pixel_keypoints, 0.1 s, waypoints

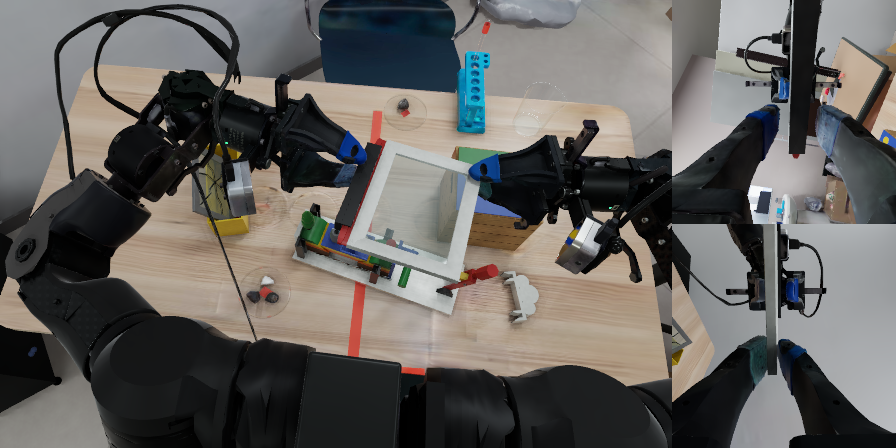R 142 -47 493, -100 -5 -5, 7 -55 -83, 6. L 23 -59 489, 92 36 -18, -5 55 84, 26. Camera 863, 0 -39 -92

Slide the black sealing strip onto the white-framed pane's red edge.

R749441499634440495640422504 L419359503519438503523391495
